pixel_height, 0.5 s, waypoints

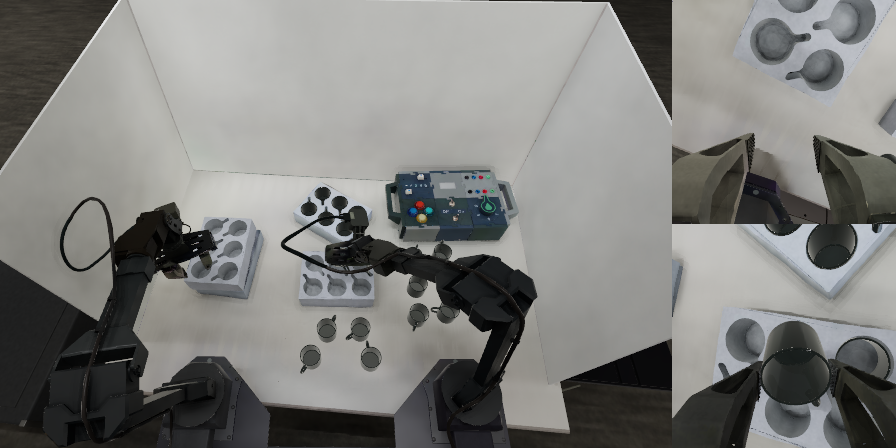R 1 904 455, -32 86 39, 95 29 13, 48. L -348 788 365, 1 100 1, 92 -1 40, 46. Camera 1030, -2 85 53, 100 2 0

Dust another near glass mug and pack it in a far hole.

R340260110493499495488 L195269243500500500501
